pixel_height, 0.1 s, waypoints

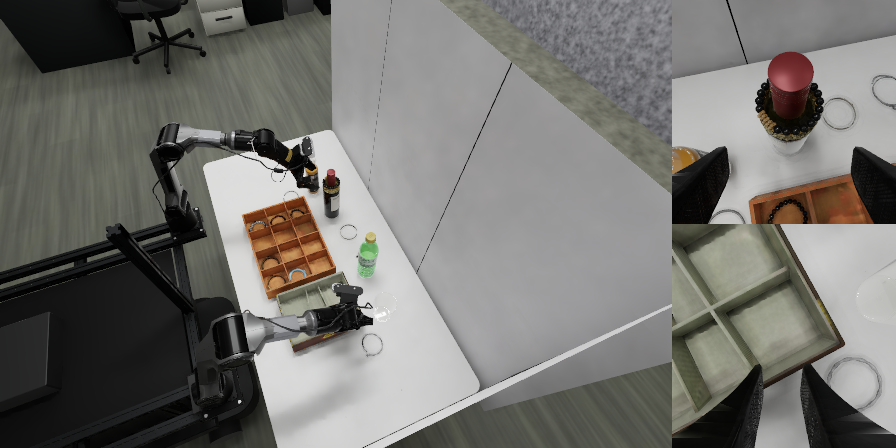R 33 1025 351, 4 94 33, 99 0 -13, 25. L -77 908 797, 59 80 10, 16 0 -99, 82. Camera 1133, 0 83 55, 100 0 0

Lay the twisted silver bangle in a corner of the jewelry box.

R358330098498502502499 L327173232499500501499
